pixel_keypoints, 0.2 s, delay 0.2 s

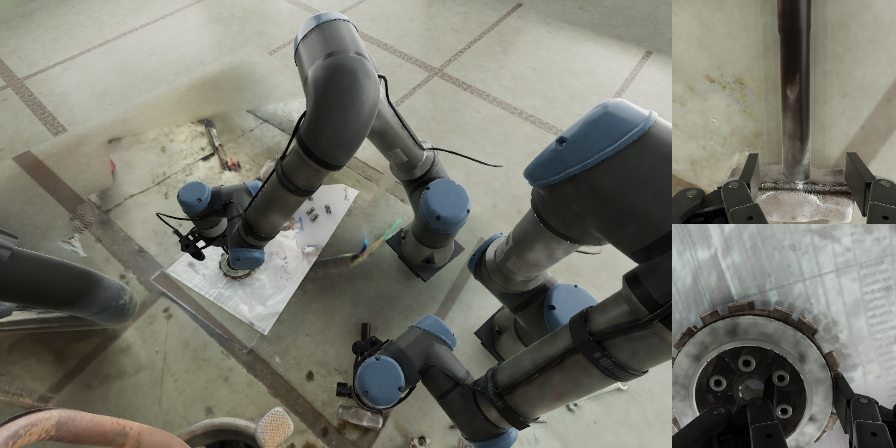R -324 92 1013, 1 52 86, -72 -59 36, 39. L 71 410 779, 0 52 86, 100 8 -5, 60. Camera 941, 0 -52 -86

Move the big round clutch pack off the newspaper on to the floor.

R385515496399546504395540490 L534749500547757500512752501
